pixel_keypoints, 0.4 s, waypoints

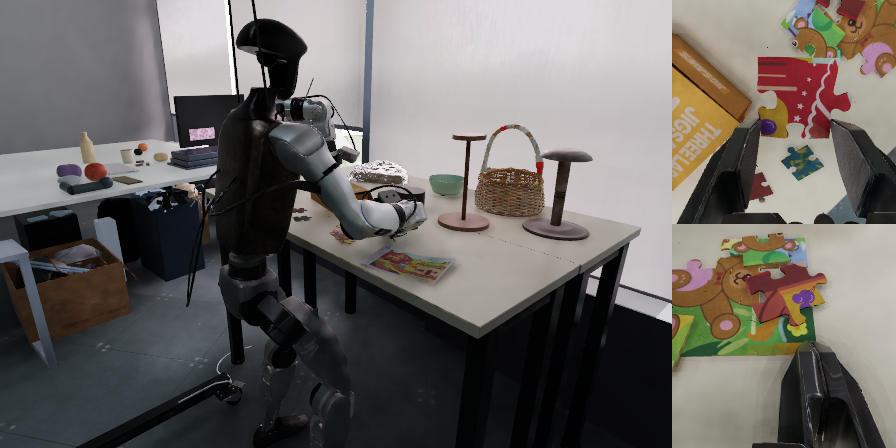R 125 22 1115, -32 25 92, 91 -18 37, 0. L -4 -108 1205, 17 94 29, -33 34 -88, 46. Camera 400, 0 -94 -33

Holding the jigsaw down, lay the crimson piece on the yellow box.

R566495500543513500549511500 L494379555501440561502433554
